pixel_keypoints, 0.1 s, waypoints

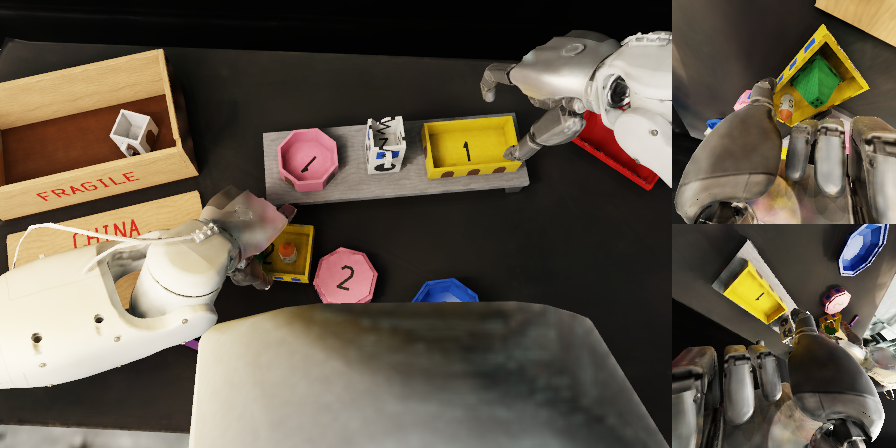R 215 -124 677, -9 30 95, 19 94 -28, 67, tips -63 -52 202, -62 -132 203, -28 -75 100, -8 -78 93, 10 -86 82. L -94 37 760, 0 30 95, 21 -93 30, 73, tips -56 56 198, -57 145 198, -26 77 97, -6 79 93, 13 86 84. Camera 783, 0 -30 -96

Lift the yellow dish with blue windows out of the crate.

R717267500662303501683400499 L422501504438514495429565512
